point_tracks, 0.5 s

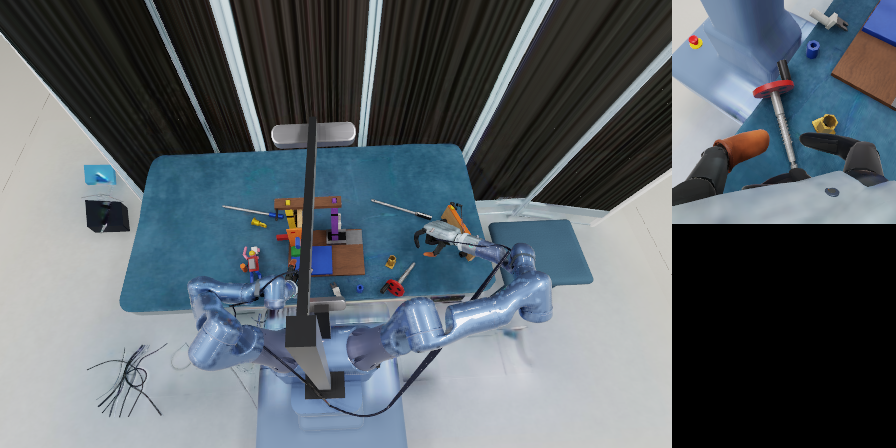R 287 88 1184, -52 71 47, -59 -70 41, 25, tips 3 102 109, -8 124 134, -13 79 74, -29 85 66, -47 88 59. L -146 137 1237, -1 -87 50, -7 50 86, 38, tips -1 99 117, 14 134 135, 23 76 91, 36 82 75, 55 87 71. Camera 1265, -1 -48 -88
0: (445.8, 224.8, 1.128)
1: (426.5, 255.3, 1.175)
2: (417.4, 245.6, 1.193)
3: (0.003, 0.102, 0.109)
4: (-0.008, 0.124, 0.134)
5: (-0.013, 0.079, 0.074)
6: (-0.029, 0.085, 0.066)
7: (-0.047, 0.088, 0.059)
10: (292.6, 296.6, 1.177)
11: (294.5, 266.6, 1.262)
12: (294.1, 259.9, 1.212)
13: (-0.001, 0.099, 0.117)
14: (0.014, 0.134, 0.135)
15: (0.023, 0.076, 0.091)
16: (0.036, 0.082, 0.075)
17: (0.055, 0.087, 0.071)

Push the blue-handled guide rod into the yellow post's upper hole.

0: (445.9, 224.8, 1.128)
1: (427.2, 255.9, 1.173)
2: (416.8, 245.0, 1.194)
4: (-0.008, 0.123, 0.134)
10: (271.1, 281.6, 1.173)
11: (277.1, 257.0, 1.282)
12: (284.4, 244.5, 1.200)
13: (0.001, 0.088, 0.128)
14: (0.013, 0.152, 0.135)
